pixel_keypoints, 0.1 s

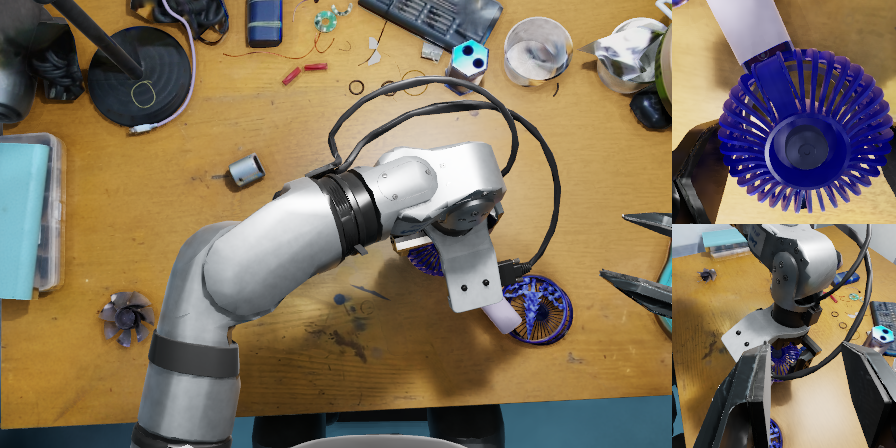R 214 19 460, -83 -31 47, 38 -92 6, 39. L 110 14 666, 5 28 96, -97 24 -2, 75. Camera 714, -6 -12 -99

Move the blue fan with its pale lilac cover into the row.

R912630500776590500802487500 L619478500562536501642530496
